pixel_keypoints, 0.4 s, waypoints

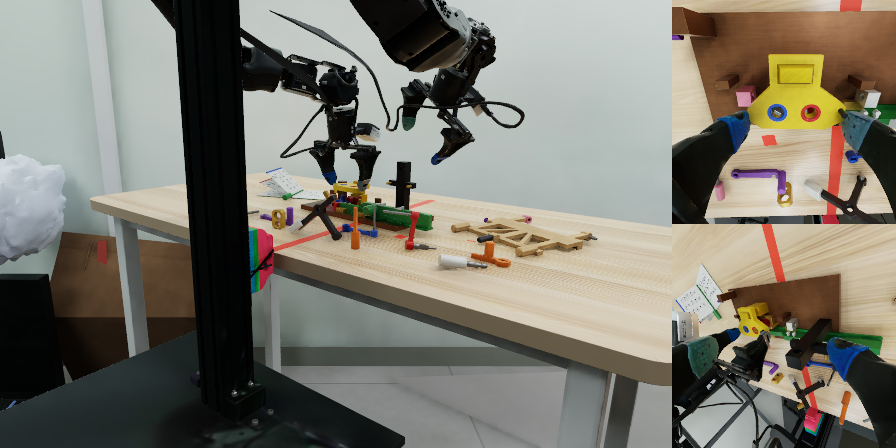R 161 -152 897, -29 69 67, 43 72 -55, 94. L 23 -82 984, 10 93 36, 70 19 -68, 81. Camera 230, 0 -97 -25

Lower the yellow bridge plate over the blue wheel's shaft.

R613299500568353502602411498 L505367503521455518500449489
